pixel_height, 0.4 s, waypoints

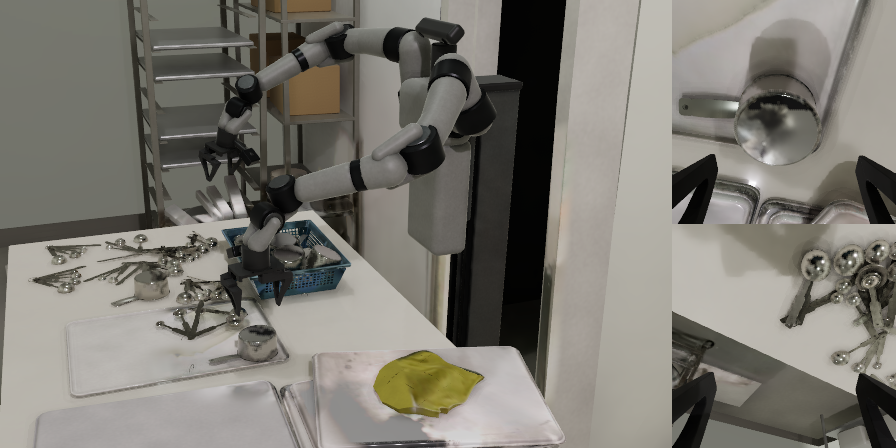R -321 632 2142, -22 96 14, -57 -1 -82, 89. L -162 730 1509, 0 100 2, 86 -1 50, 89. Camera 840, 0 34 94, 100 0 0

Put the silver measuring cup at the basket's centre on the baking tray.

R221173208500500500501 L259271173496556505501
